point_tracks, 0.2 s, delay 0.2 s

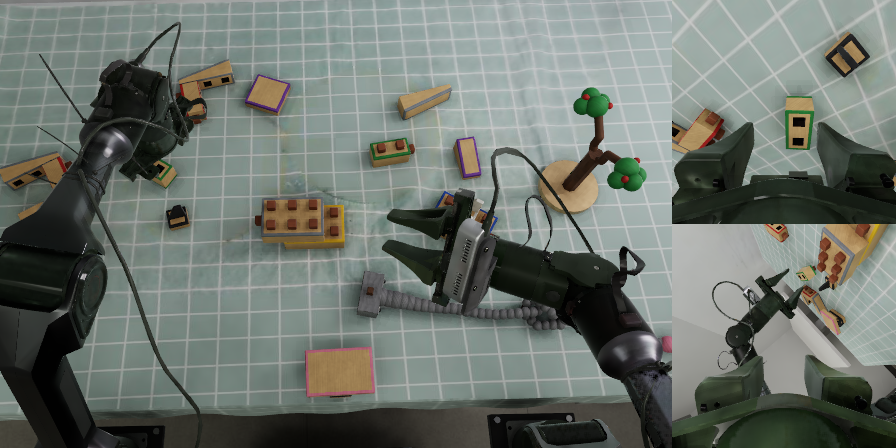R 71 10 672, -89 -28 35, -10 88 46, 35. L -269 -110 881, -14 22 97, -54 80 -26, 58. Camera 856, 0 -38 -93
0: (495.1, 263.2, 0.630)
1: (399.0, 212.0, 0.660)
2: (392.3, 252.5, 0.685)
10: (150.6, 124.1, 0.765)
11: (148.8, 173.4, 0.871)
12: (179.4, 135.0, 0.891)

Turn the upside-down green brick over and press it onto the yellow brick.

0: (493.9, 265.2, 0.633)
1: (397.6, 215.0, 0.661)
2: (391.0, 255.8, 0.686)
10: (153.4, 133.3, 0.786)
11: (150.2, 182.6, 0.889)
12: (180.1, 145.7, 0.912)
